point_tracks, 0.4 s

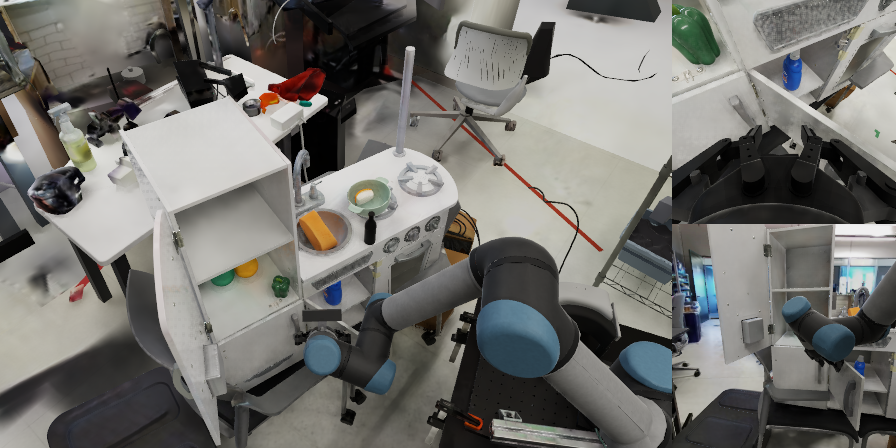R -33 284 1325, -1 6 100, 100 -2 1, 56. Camera 1312, 0 -68 -74
0: (322.7, 341.9, 1.205)
1: (308.6, 334.1, 1.324)
2: (338.0, 333.5, 1.325)

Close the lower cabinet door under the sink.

0: (333.1, 339.4, 1.211)
1: (314.9, 328.9, 1.327)
2: (344.0, 326.1, 1.334)
